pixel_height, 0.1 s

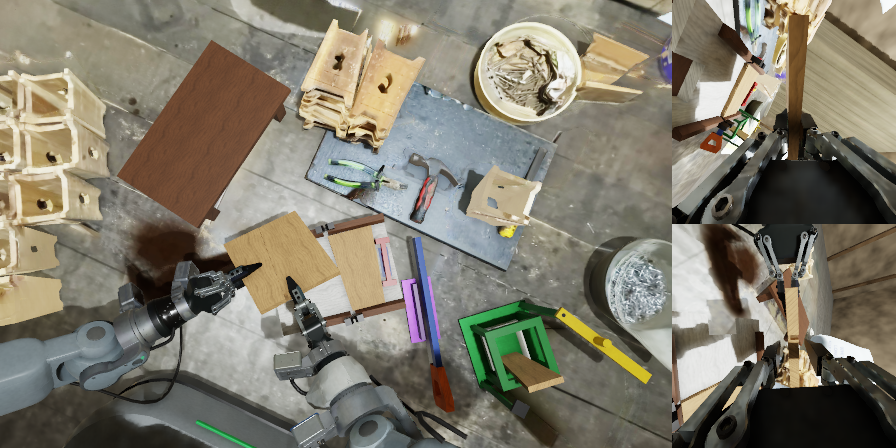R -75 702 -44, -45 52 72, -13 -84 52, 36. L -142 733 -13, 88 15 46, -14 -84 52, 12. Camera 1003, 0 100 9, 100 0 0

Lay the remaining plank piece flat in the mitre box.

R292285298500500500464 L257268270500500500488
